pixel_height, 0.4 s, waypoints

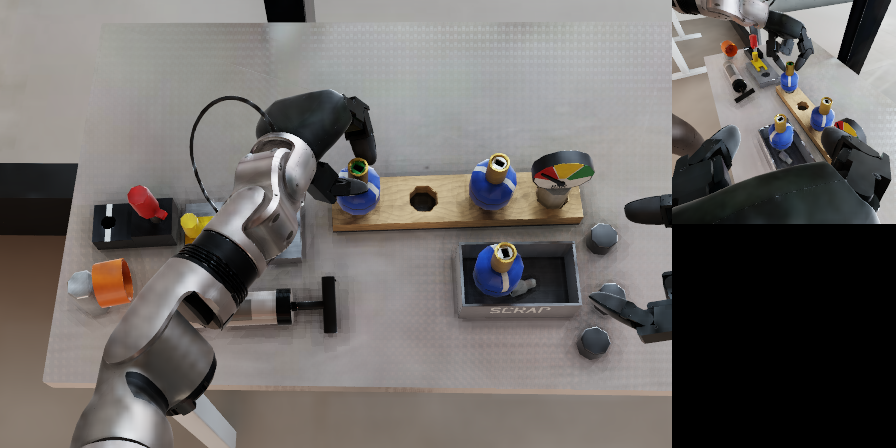R 219 680 258, -82 41 40, 44 0 90, 74, tips -16 37 130, -18 124 127, -47 42 59. L 0 773 384, 50 85 -16, 28 2 96, 20, tips 6 70 123, 7 97 130, 45 42 56. Camera 865, -3 92 39, 100 3 0

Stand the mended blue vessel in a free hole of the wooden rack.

R624247198500500500504t500500500i500499500m500500500 L360171093499500500521t501496501i501504501m500500500
